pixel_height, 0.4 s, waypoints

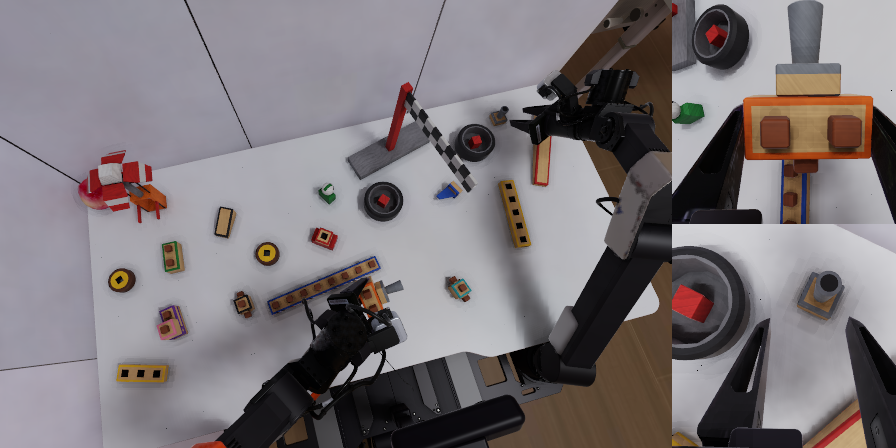R 414 739 465, -44 70 56, 77 -2 63, 42. L 61 682 58, 49 63 61, 38 47 -79, 63. Camera 823, 0 96 28, 100 0 0

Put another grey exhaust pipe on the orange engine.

R514111066495505499499 L371297141500500500460
